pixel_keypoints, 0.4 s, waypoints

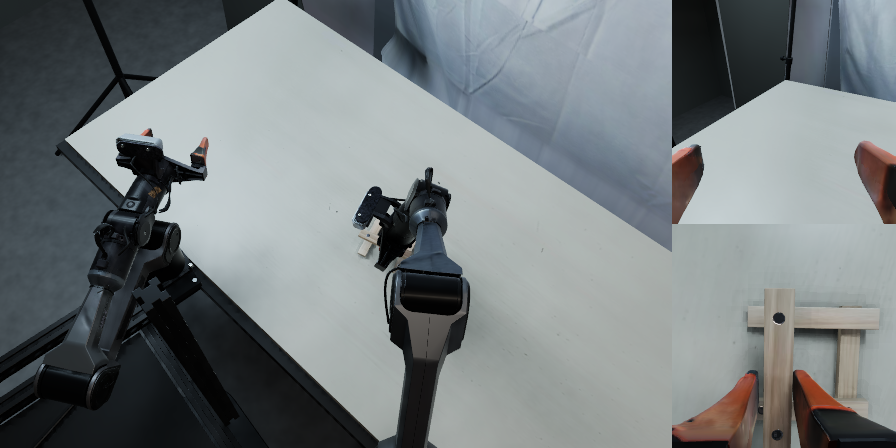R 103 39 1166, -21 36 91, 47 -78 42, 18. L -302 -157 1111, 19 -74 64, 98 17 -10, 100. Camera 1074, 0 -51 -86

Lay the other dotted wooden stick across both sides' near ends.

R570498501547538502553523498 L316442500372383500309368500
